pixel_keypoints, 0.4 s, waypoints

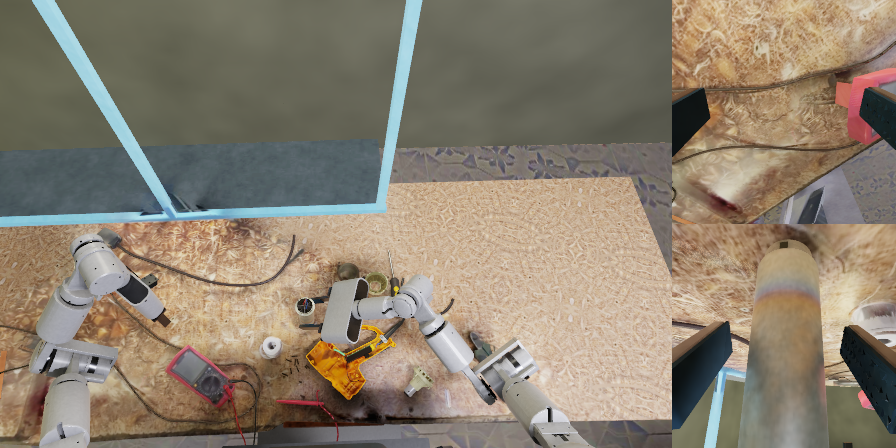R -75 242 1247, -72 19 67, -22 85 -48, 65. L -450 209 1124, 3 52 85, 80 50 -33, 94. Camera 1274, 0 -49 -87

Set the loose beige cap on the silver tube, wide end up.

R505630498478605503468664492 L296598500
